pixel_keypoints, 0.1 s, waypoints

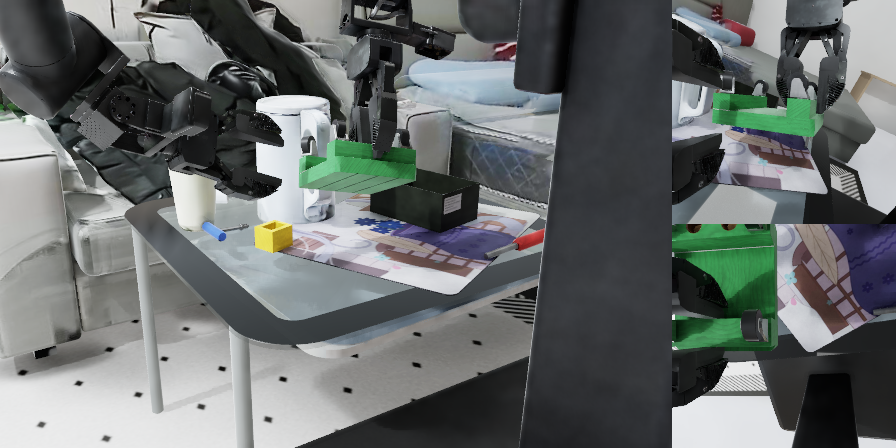R 51 -102 903, -3 99 -10, 38 -8 -92, 30. L -86 -92 932, 81 15 57, -4 98 -21, 51. Camera 387, 0 -94 -33

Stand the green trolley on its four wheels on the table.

R529277532522393505530388538 L367379495439445495443373497
